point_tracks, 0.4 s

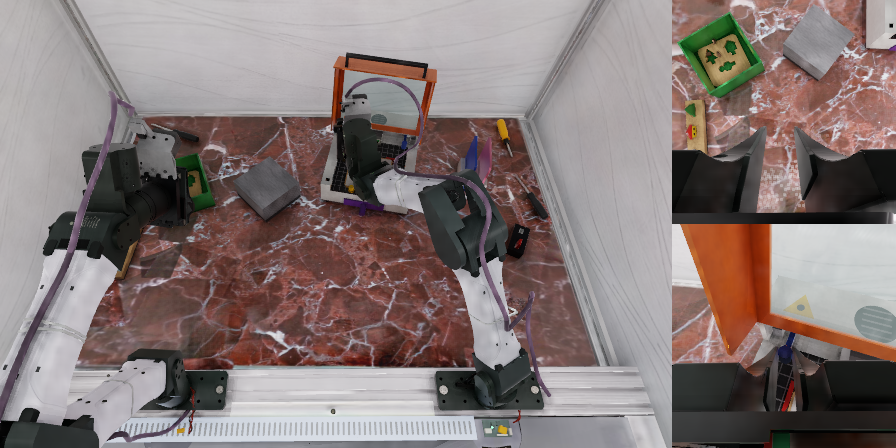R 27 -220 1000, -15 -71 69, 99 -12 9, 14. L -286 -40 746, 13 -35 93, 99 15 -8, 28. Camera 857, 1 -51 -86
0: (355.5, 164.8, 0.917)
1: (340.0, 136.2, 0.999)
2: (353.5, 134.8, 1.002)
10: (144.9, 225.4, 0.635)
11: (194.0, 204.3, 0.744)
12: (169.4, 200.5, 0.748)

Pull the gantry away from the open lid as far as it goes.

0: (350.9, 186.8, 0.885)
1: (336.9, 154.8, 0.966)
2: (348.2, 153.7, 0.968)
10: (145.0, 225.4, 0.635)
11: (194.1, 204.4, 0.744)
12: (169.2, 200.6, 0.748)
